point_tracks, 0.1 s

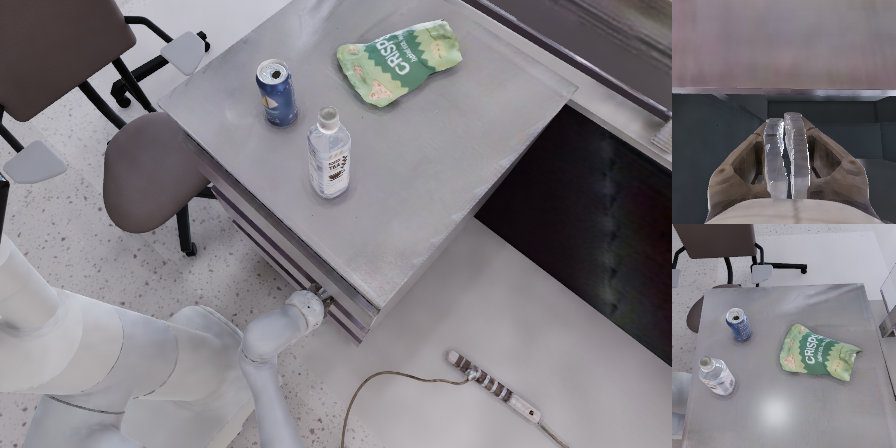R 3 157 1041, 58 -37 72, -72 -64 25, 0. Camera 676, 0 -36 -93
0: (307.6, 309.5, 0.954)
1: (340.1, 287.8, 1.038)
2: (334.4, 282.5, 1.043)

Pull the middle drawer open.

0: (314.4, 302.9, 0.976)
1: (345.5, 282.1, 1.061)
2: (339.9, 277.0, 1.066)
